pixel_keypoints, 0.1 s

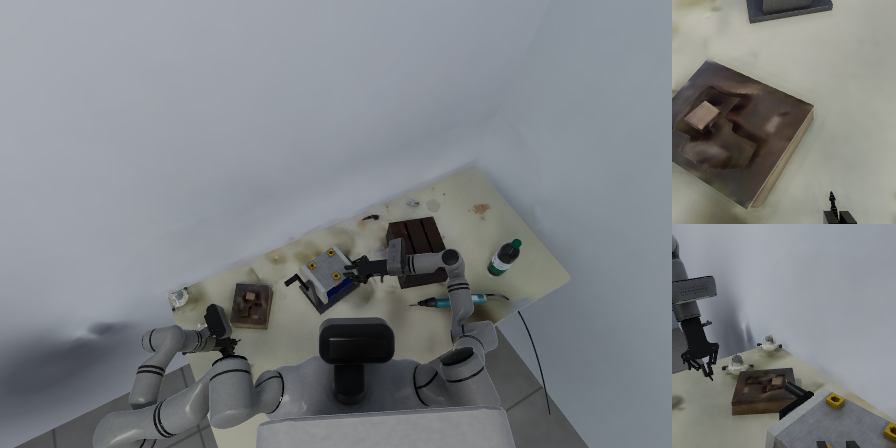R 40 149 1210, -90 14 41, 12 -83 55, 20. L -328 377 1212, 29 31 91, 47 78 -42, 8. Camera 1287, 2 -54 -84

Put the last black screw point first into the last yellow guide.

R556564498521583502522562506 L383664489403671494402662490
